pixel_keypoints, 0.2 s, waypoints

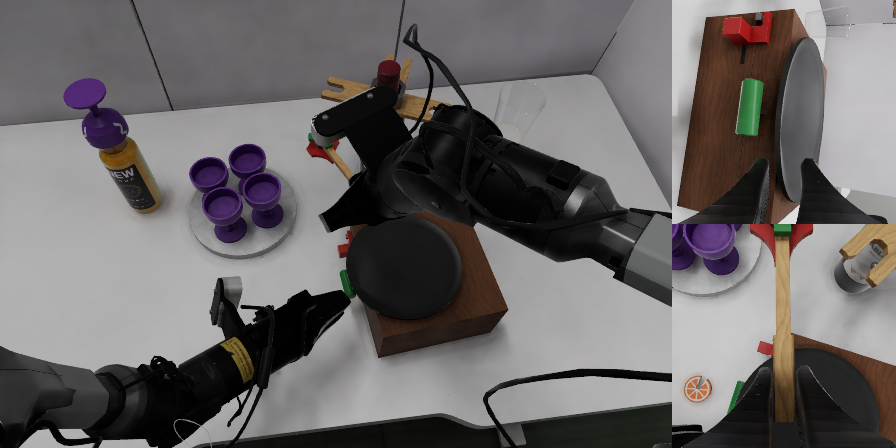R 36 -32 569, -21 6 98, 86 -46 22, 11. L -3 99 617, 74 -33 59, 28 -64 -71, 16. Camera 694, 0 -51 -86

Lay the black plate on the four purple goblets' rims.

R569435501523463502539451498 L419701500506616497497643502
